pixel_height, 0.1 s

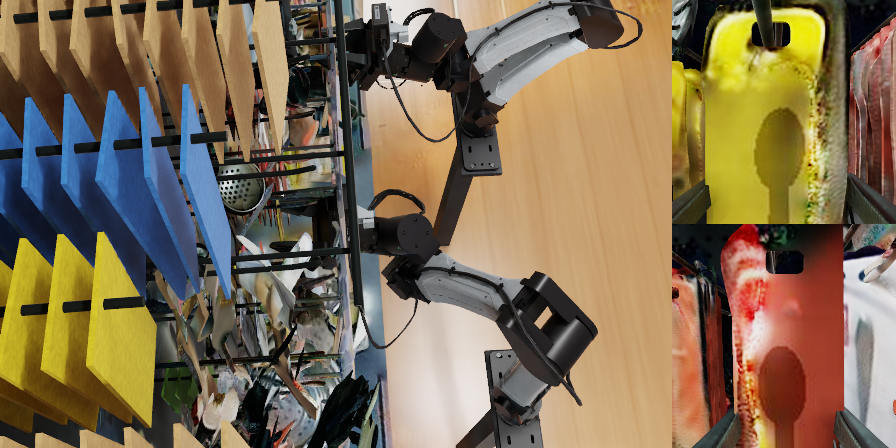R -22 1124 785, -93 -37 -5, -6 0 100, 43. L -80 1108 467, -93 -36 -4, -5 1 100, 61. Camera 1895, 0 92 39, 100 0 0

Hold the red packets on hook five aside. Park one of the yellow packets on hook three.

R323046771500500500457 L306229786500500500501
